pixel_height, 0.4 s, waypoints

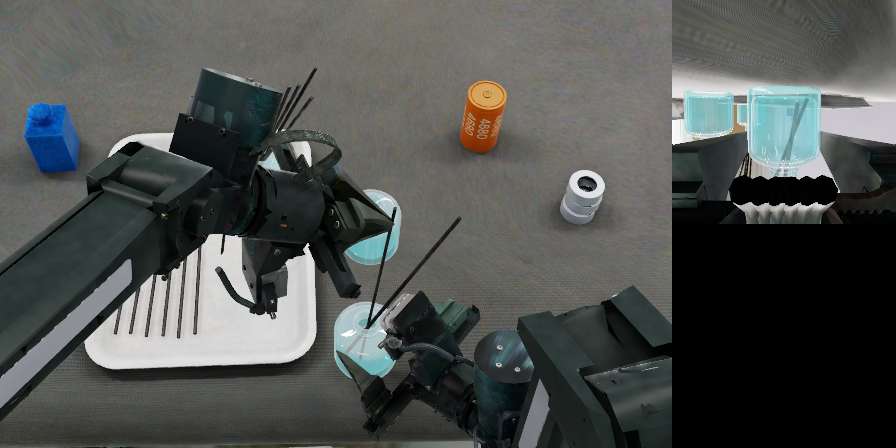R 32 831 408, -72 26 64, -66 2 -75, 68. L 39 632 419, 75 61 25, 36 -6 -93, 2. Camera 879, 0 83 55, 100 0 0

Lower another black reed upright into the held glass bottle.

R369341040497501498487 L380227239502500499511
